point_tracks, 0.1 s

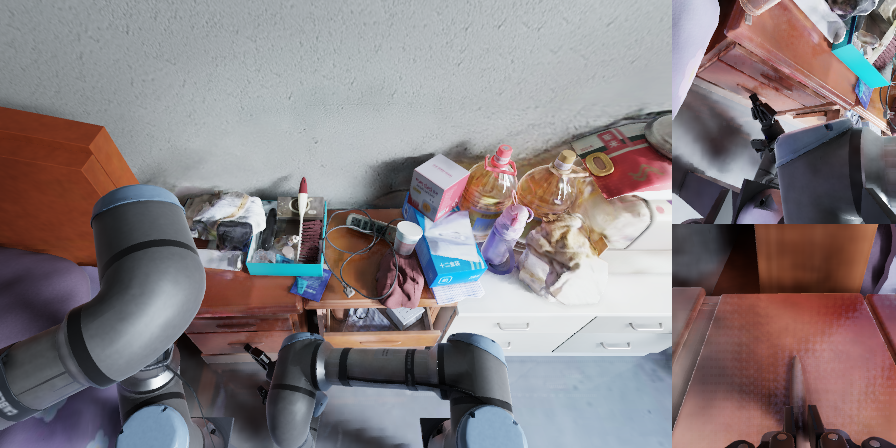R -306 435 1216, -82 -43 38, -2 -64 -77, 13. L -537 290 631, 51 15 85, 73 -60 -33, 88. Camera 1299, -2 -64 -77
0: (274.0, 369.0, 1.170)
1: (249.4, 350.3, 1.229)
2: (247.3, 346.9, 1.203)
10: (-57.5, 402.6, 0.529)
11: (53.4, 370.2, 0.613)
12: (26.7, 396.7, 0.648)

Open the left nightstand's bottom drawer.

0: (274.1, 369.1, 1.167)
1: (249.0, 349.7, 1.221)
2: (247.8, 347.6, 1.205)
10: (-57.5, 402.6, 0.529)
11: (53.4, 370.3, 0.613)
12: (26.6, 396.8, 0.648)
